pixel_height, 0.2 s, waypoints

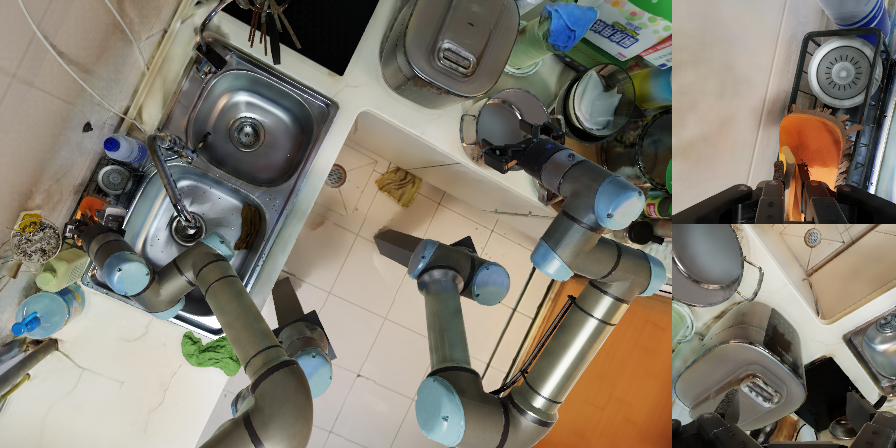R 510 917 114, -18 87 46, -90 4 -43, 87. L -387 1198 -76, -49 82 30, 81 55 -18, 12. Camera 1552, 17 98 -7, 98 -17 0

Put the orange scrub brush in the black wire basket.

R502133634500500500501 L088221346502500499488
